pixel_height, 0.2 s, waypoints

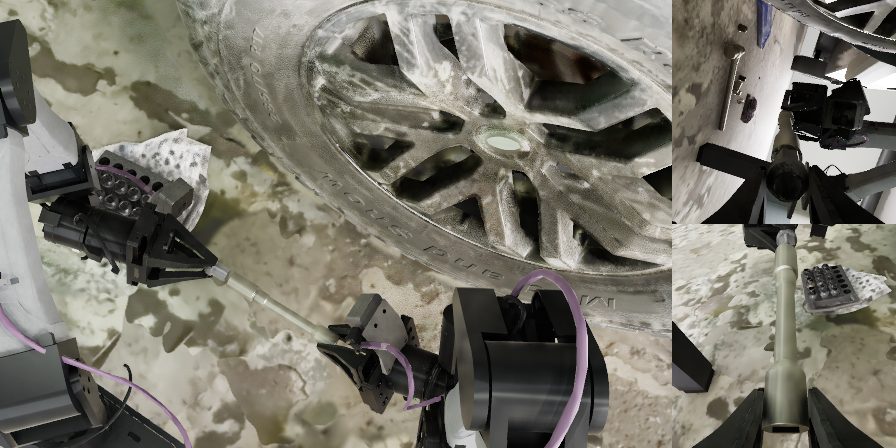R -4 904 194, -84 36 41, 49 20 85, 21. L -162 892 287, 95 16 -26, 22 -95 23, 21. Camera 1138, 0 93 36, 100 0 0

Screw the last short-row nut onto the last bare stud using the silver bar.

R333341234500500500479 L210269246500505500479
